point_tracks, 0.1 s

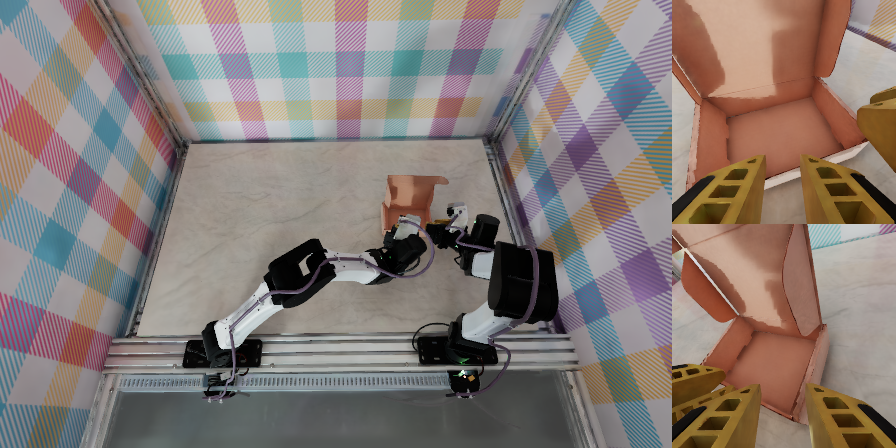R 290 1 1029, -47 -44 77, 88 -17 44, 30. L 211 18 1043, 32 -54 78, 94 30 -18, 24. Camera 963, -1 -50 -86
0: (463.0, 243.7, 0.936)
1: (426.5, 225.9, 1.018)
2: (439.1, 223.0, 1.039)
10: (398.4, 253.8, 0.949)
11: (412.6, 232.1, 1.039)
12: (398.6, 227.7, 1.047)

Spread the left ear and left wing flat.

0: (462.1, 240.3, 0.925)
1: (427.7, 217.3, 1.001)
2: (441.1, 214.3, 1.020)
10: (398.3, 253.8, 0.949)
11: (412.8, 232.2, 1.039)
12: (398.5, 227.7, 1.047)
